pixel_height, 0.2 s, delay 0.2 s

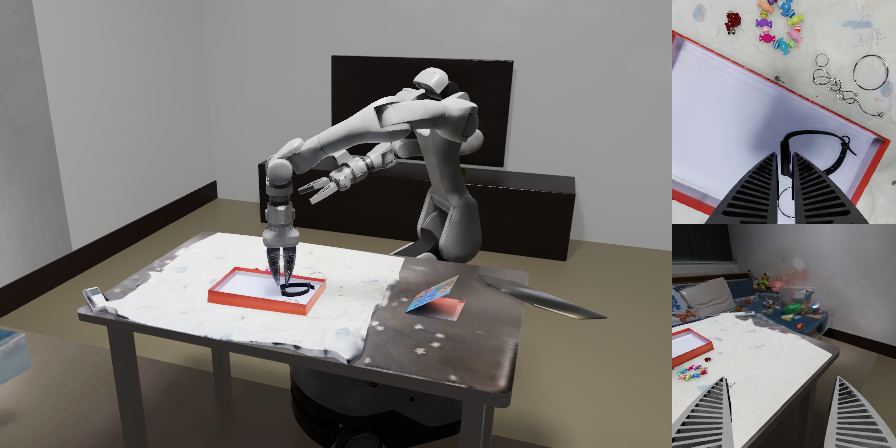R -105 651 2084, -86 37 -35, -37 1 93, 119. L -158 760 1604, 0 100 0, 98 0 18, 17. Camera 808, 0 34 94, 100 0 0

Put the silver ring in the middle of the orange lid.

L287263080500500499513
